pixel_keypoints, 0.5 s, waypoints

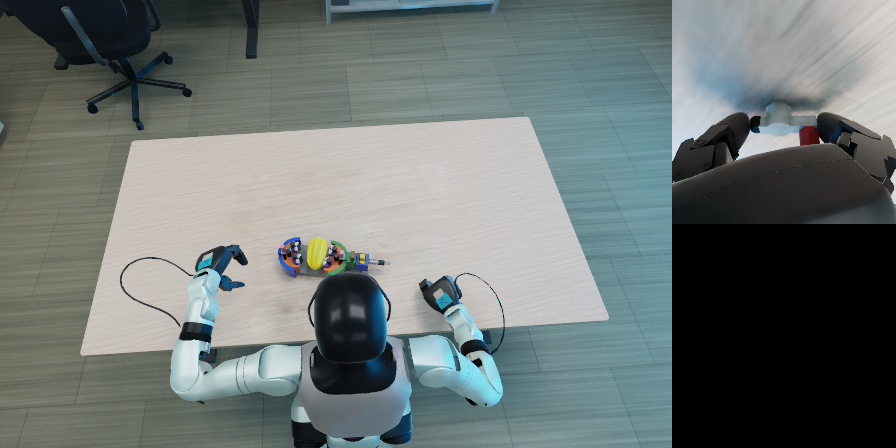R 304 206 1120, 32 8 94, -76 -58 31, 55, tips -14 49 128, -14 113 126, -47 42 56. L -244 127 995, 51 41 75, 2 -88 47, 46, tips 13 52 127, 14 107 131, 46 40 54. Camera 1105, -2 -47 -88

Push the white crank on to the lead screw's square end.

R600611500612614502595595498i500500500m500500500 L371549500408553502405593498t500501500i500499500
